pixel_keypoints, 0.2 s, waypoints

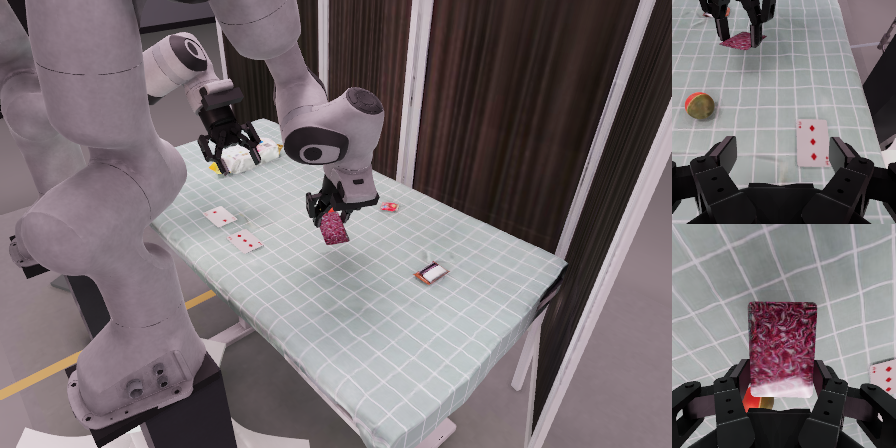R -11 -12 1060, -18 60 78, -93 15 -34, 54. L -223 -138 1121, 45 90 -1, -75 37 -54, 76. Camera 679, 0 -83 -56

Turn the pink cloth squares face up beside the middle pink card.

R500429494501471503472479500 L386346514394418507425401503
